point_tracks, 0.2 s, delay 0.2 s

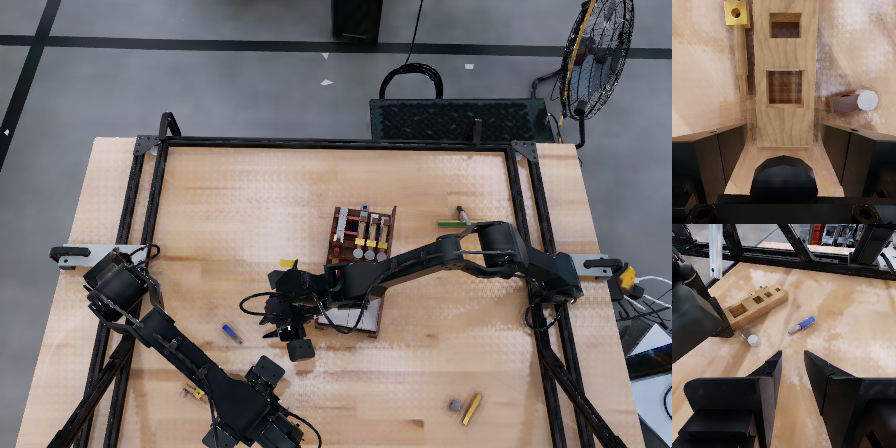R -141 211 994, -74 47 48, -30 -87 39, 23. L -180 352 959, -17 32 93, 55 -75 37, 60. Camera 1040, 2 -42 -91
0: (308.9, 305.0, 0.937)
1: (269.2, 338.4, 0.986)
2: (264.0, 318.0, 1.003)
10: (244.2, 404.9, 0.847)
11: (256.6, 386.0, 0.973)
12: (231.5, 422.1, 0.944)

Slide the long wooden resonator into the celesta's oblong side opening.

0: (308.9, 305.1, 0.937)
1: (269.1, 338.2, 0.986)
2: (264.0, 318.1, 1.003)
10: (244.4, 404.9, 0.852)
11: (256.6, 386.1, 0.978)
12: (231.6, 422.0, 0.949)
